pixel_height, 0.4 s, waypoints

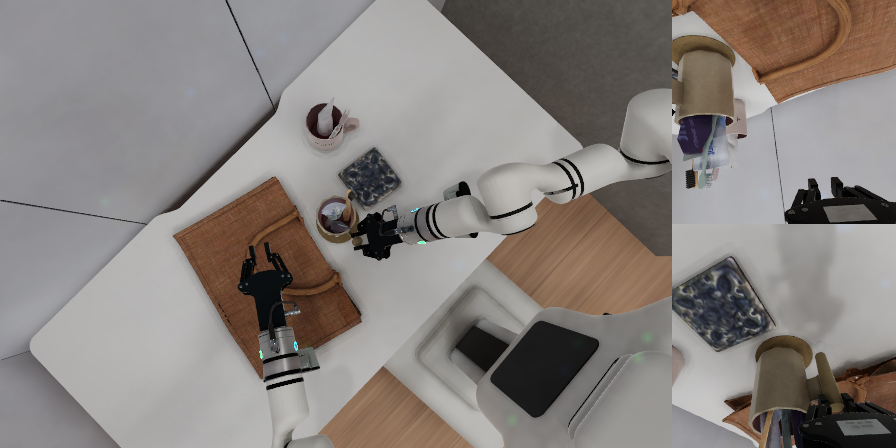R 46 809 19, -58 80 -14, 22 0 -97, 21. L -131 701 -2, -23 30 93, -97 -9 -22, 20. Camera 916, 0 100 7, 100 0 0

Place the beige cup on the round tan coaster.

R360242100500500500486 L260252216500500500501
